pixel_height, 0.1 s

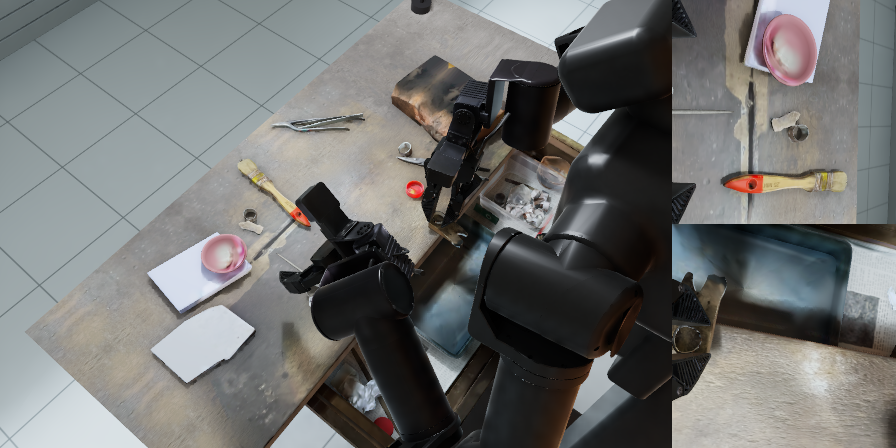R 192 994 673, -11 97 -22, -89 0 46, 22. L -63 959 567, -51 74 43, 63 -2 78, 103. Camera 1026, 0 83 55, 100 0 0

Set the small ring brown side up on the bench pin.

R439216033500500500490 L306259063497500499500
